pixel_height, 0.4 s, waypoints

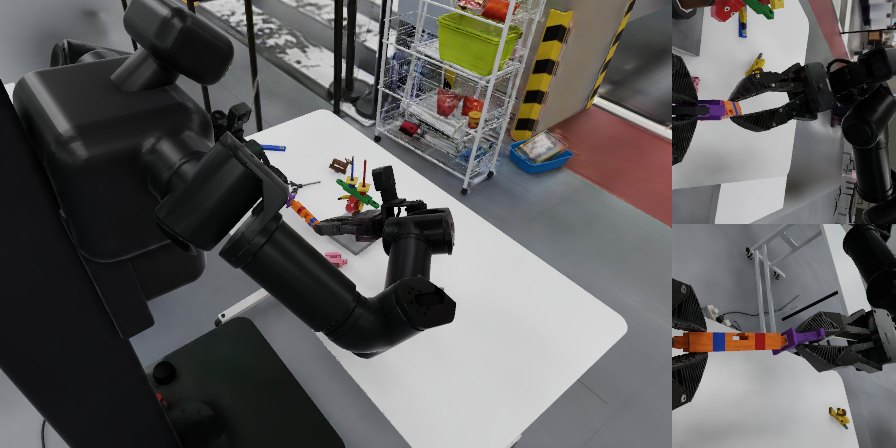R -30 793 831, -83 40 39, 53 36 77, 16. L -118 762 908, 70 32 -63, -65 -7 -76, 7. Camera 924, 1 69 73, 100 -1 0

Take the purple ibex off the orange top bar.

R319226131500500500484 L283194164475488523493
